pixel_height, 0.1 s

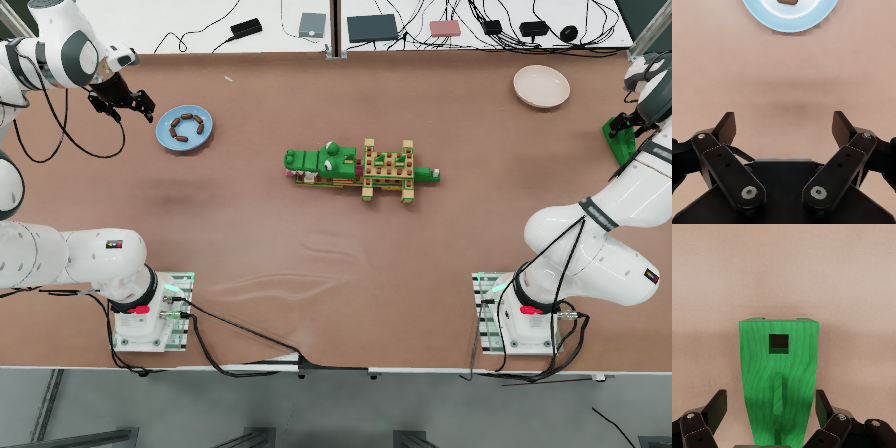R 945 1044 799, 0 100 -1, 100 0 1, 82. L -577 821 702, -1 100 0, 100 1 -2, 88. Camera 1087, -2 91 42, 100 2 0

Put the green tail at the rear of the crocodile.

R623136036501500500501 L136121266500500500501
